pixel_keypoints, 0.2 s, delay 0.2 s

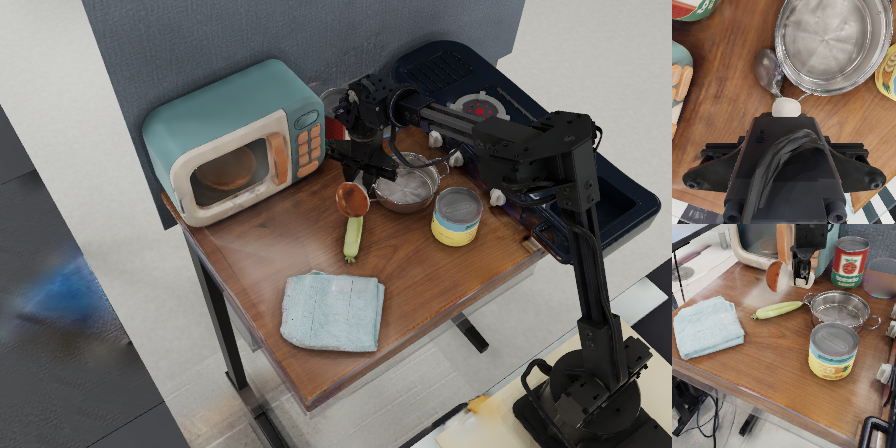R 36 -61 930, 2 59 81, 90 35 -27, 17. Camera 790, 0 -59 -81

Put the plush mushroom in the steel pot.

R562313518547401516566412518
